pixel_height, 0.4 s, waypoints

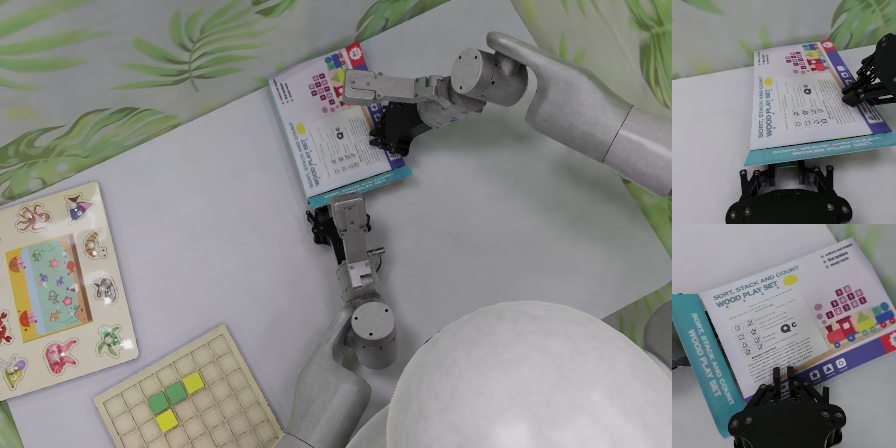R 66 1073 425, -52 86 3, 1 -2 100, 8. L -3 1100 325, -22 45 86, 97 0 25, 23. Camera 1124, 0 97 26, 100 0 0

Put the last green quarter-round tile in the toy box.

R380143043498499498502 L332197021502500501490
